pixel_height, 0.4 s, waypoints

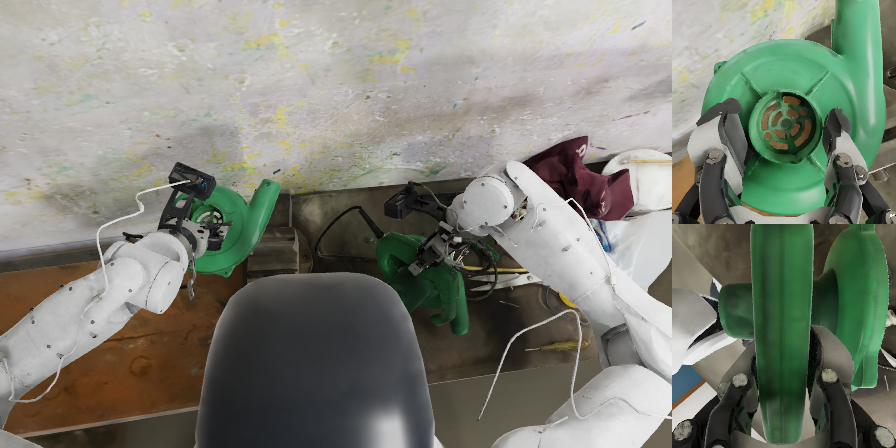R 146 1001 334, -42 89 -19, 60 43 68, 32. L -242 921 396, 17 72 67, 93 11 -35, 64. Camera 1208, -1 92 39, 100 1 0

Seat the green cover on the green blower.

R415268203523479482468 L208219287500500500459
